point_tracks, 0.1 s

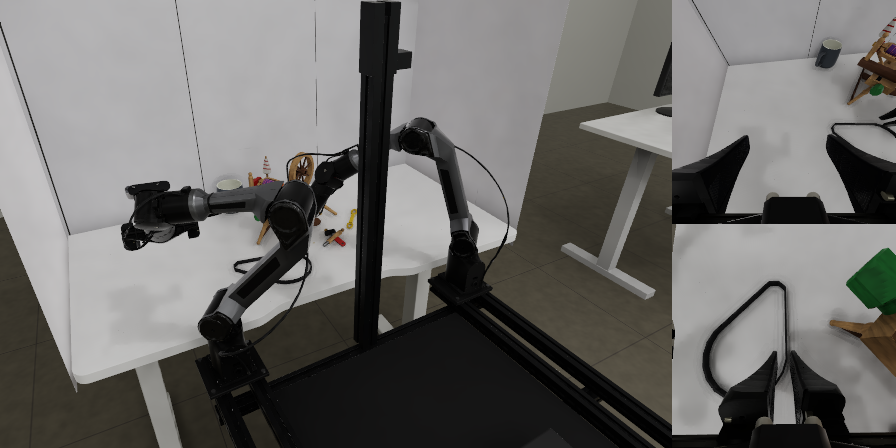R -136 50 1234, -55 80 23, -32 -46 83, 14. L -378 27 1006, -25 24 94, 94 -17 30, 100. Camera 705, 0 -87 -50
0: (309.6, 206.4, 1.205)
1: (287.1, 245.6, 1.219)
2: (284.3, 239.4, 1.248)
10: (157.8, 223.0, 0.894)
11: (192.0, 231.4, 1.024)
12: (134.7, 241.3, 0.988)

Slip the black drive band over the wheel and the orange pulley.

0: (307.9, 210.5, 1.211)
1: (285.4, 249.3, 1.226)
2: (282.6, 243.0, 1.254)
10: (157.8, 223.0, 0.894)
11: (192.0, 231.4, 1.024)
12: (134.7, 241.4, 0.988)
